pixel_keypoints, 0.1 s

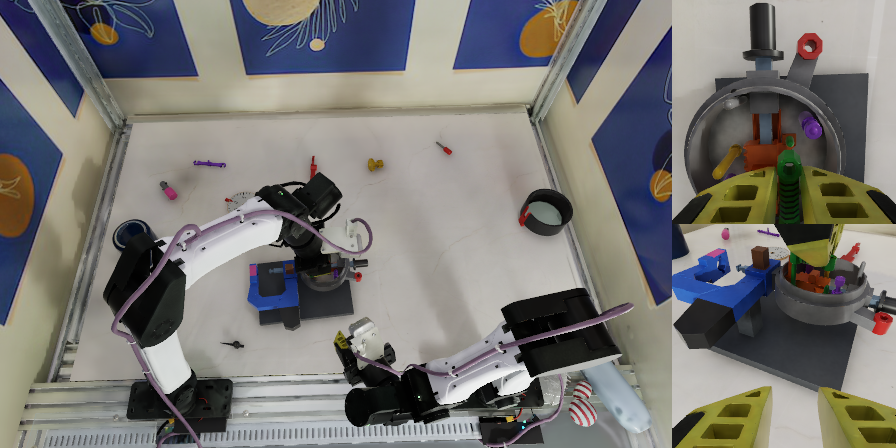R 23 212 901, -47 -55 69, 86 -45 24, 22. L -26 83 958, 29 47 83, 10 85 -52, 11. Camera 977, -1 -51 -86

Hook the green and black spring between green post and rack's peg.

R545733500503668501520654499 L468524506487569508487556502
